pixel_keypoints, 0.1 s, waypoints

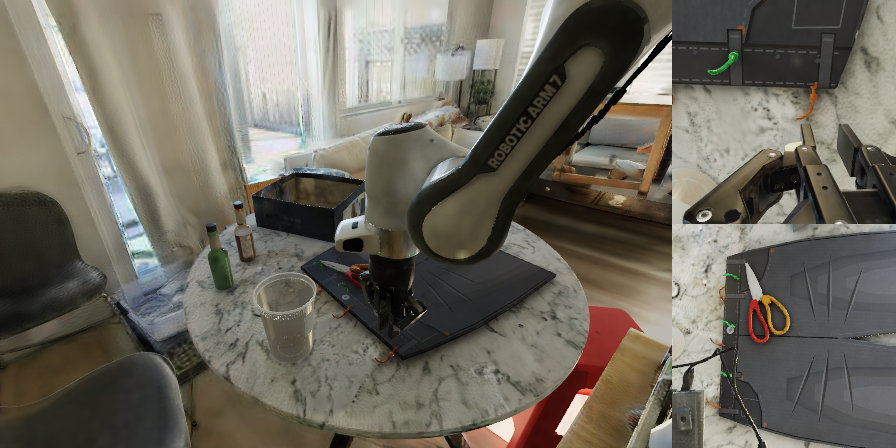R 93 182 577, 3 89 46, 61 35 -72, 24. Camera 515, -3 -89 -45

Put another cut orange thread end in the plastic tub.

R556603538544669536563694530
